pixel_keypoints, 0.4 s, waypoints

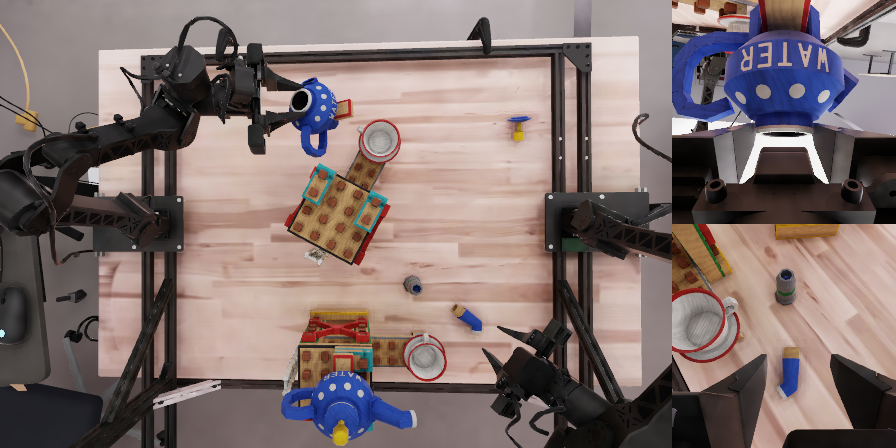R 286 212 672, -44 -34 83, 55 -84 -5, 44. L -69 -223 683, 99 -2 12, -4 -99 9, 46. Camera 850, -5 0 -100

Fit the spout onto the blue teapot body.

R702719682639678643657640645 L395316500462298499463338501
